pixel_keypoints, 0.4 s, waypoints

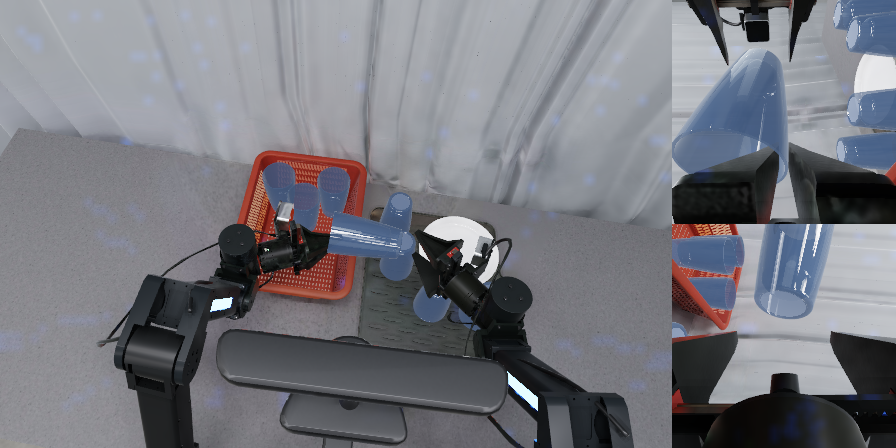R 148 42 869, -62 -64 44, -8 -51 -86, 81. L 0 30 906, 95 -24 19, -5 50 86, 7. Camera 1048, 2 -50 -87

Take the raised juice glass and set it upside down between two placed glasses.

R612596500561541495569500488 L440549494503524486503516492
